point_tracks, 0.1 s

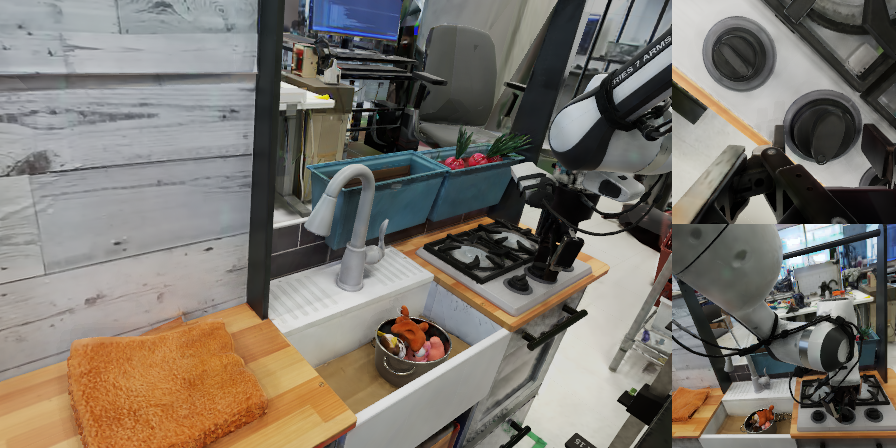R 387 82 807, -13 89 44, 16 -42 89, 60. Camera 519, 13 -89 -44
0: (567.4, 209.8, 0.754)
1: (549.6, 279.4, 0.771)
2: (538.2, 257.4, 0.843)

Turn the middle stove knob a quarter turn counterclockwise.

0: (567.2, 209.8, 0.754)
1: (549.3, 278.9, 0.773)
2: (538.3, 257.8, 0.842)
